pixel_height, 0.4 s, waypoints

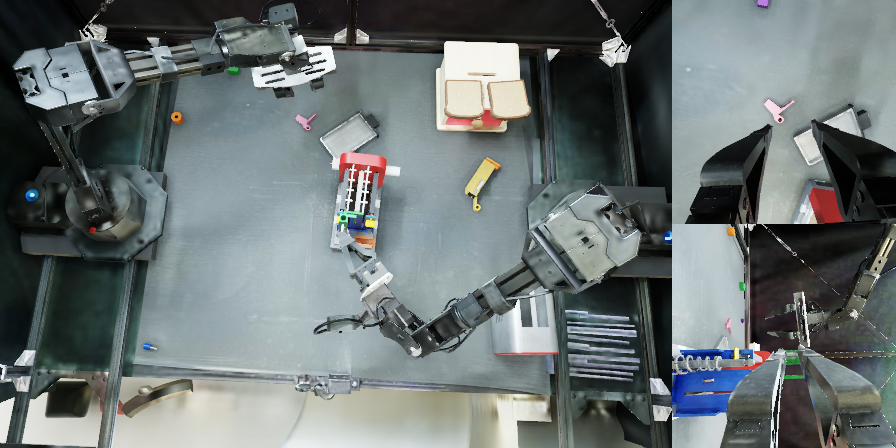R 7 871 210, -60 2 80, 0 -100 2, 10. L -73 920 526, 7 97 22, 97 -11 19, 34. Camera 1035, -1 97 26, 100 1 0

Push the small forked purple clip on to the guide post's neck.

R345240163501500500490 L288065061533517516499
